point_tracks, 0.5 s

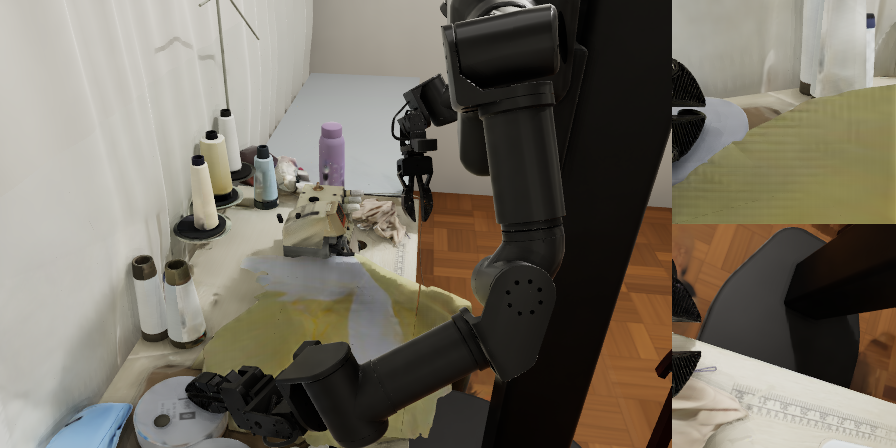R 213 -18 1495, 9 99 8, -98 10 -15, 22. L -233 278 970, -77 10 63, 34 90 28, 6. Camera 799, 0 -86 -51
0: (415.0, 170.7, 1.485)
1: (426.2, 216.4, 1.498)
2: (410.7, 218.0, 1.492)
10: (244.9, 397.0, 0.894)
11: (199.9, 396.7, 0.973)
12: (193.5, 384.0, 0.966)

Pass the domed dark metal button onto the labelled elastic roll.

0: (415.8, 171.4, 1.488)
1: (427.4, 216.9, 1.502)
2: (411.9, 218.6, 1.496)
10: (244.6, 397.5, 0.897)
11: (199.1, 396.0, 0.975)
12: (194.2, 386.3, 0.970)
